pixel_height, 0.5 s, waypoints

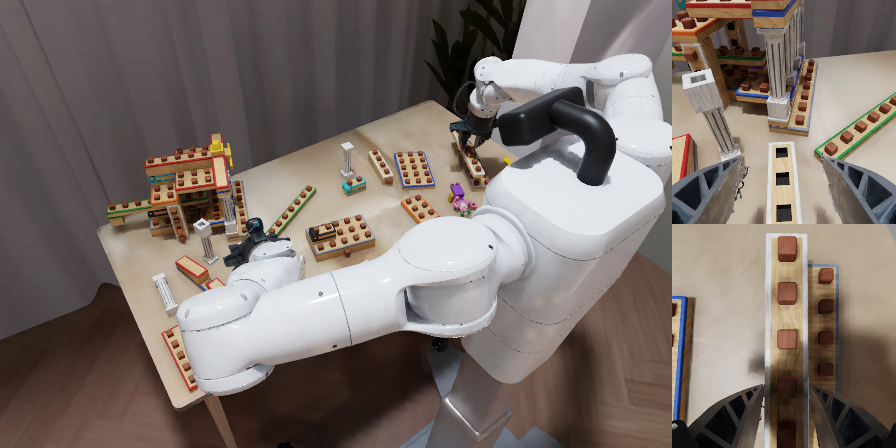R 391 879 1177, -4 97 25, 99 1 12, 31. L -200 845 768, -37 52 77, 91 3 42, 55. Camera 957, 0 71 70, 100 0 0

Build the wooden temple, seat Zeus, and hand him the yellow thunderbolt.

R470152062500501500469 L249246099504496498501
